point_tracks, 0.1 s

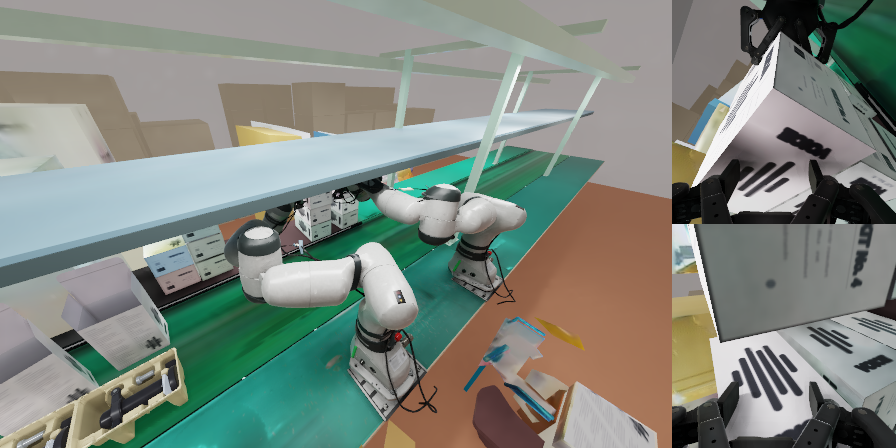R -52 -203 1269, -75 11 66, 26 96 14, 70. L -186 -158 1197, 46 -17 87, 34 94 0, 71. Camera 790, 1 -85 -53
0: (342.8, 185.0, 1.190)
1: (325.2, 182.2, 1.263)
2: (329.3, 197.1, 1.275)
10: (288.6, 197.0, 1.093)
11: (305.4, 203.4, 1.197)
12: (299.9, 188.1, 1.197)

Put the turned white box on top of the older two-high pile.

0: (338.6, 184.5, 1.187)
1: (320.6, 181.7, 1.255)
2: (324.7, 196.7, 1.268)
10: (290.2, 195.2, 1.109)
11: (307.0, 201.4, 1.212)
12: (301.6, 186.4, 1.212)
